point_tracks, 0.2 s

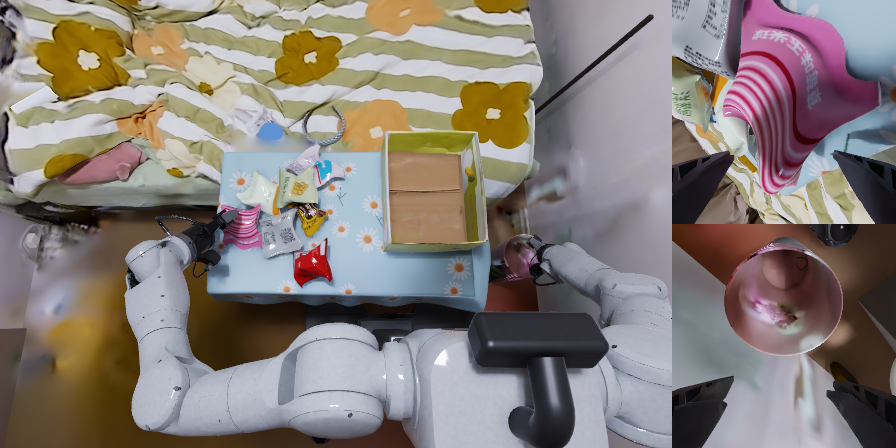R 698 89 1273, 29 -6 95, -70 -69 17, 79. L -299 -13 1035, 37 -41 83, -72 44 54, 79. Camera 1061, 0 -24 -97
0: (553.8, 255.5, 1.158)
1: (556.5, 261.0, 1.264)
2: (533.0, 240.2, 1.281)
10: (196.0, 238.9, 0.935)
11: (216.0, 227.2, 1.062)
12: (236.5, 210.9, 1.008)

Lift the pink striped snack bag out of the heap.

0: (553.7, 255.5, 1.158)
1: (556.4, 261.1, 1.264)
2: (533.0, 240.2, 1.281)
10: (197.2, 238.3, 0.939)
11: (217.3, 226.7, 1.065)
12: (237.5, 210.3, 1.011)
